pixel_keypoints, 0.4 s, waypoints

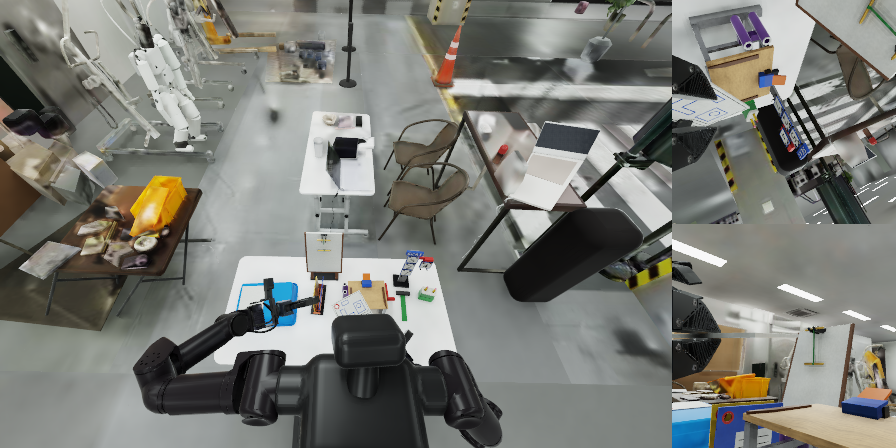R 114 424 1182, -68 -67 30, -11 50 86, 4. L -87 317 1115, 85 -9 52, 49 -24 -84, 25. Camera 1420, 2 -62 -79

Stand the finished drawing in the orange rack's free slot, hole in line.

R543669494521643483520643473 L442623496473620478469620490
